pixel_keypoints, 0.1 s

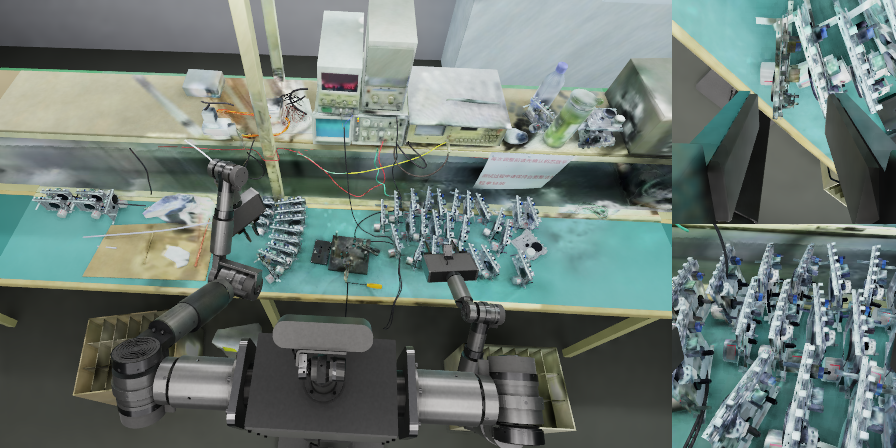R 346 69 1301, -5 -56 82, 100 -4 3, 80. L -281 39 1310, 17 64 75, 71 -61 36, 25. Camera 1351, 0 -52 -86

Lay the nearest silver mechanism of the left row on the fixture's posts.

R613566500588532500617530500 L411500540428531530420539533
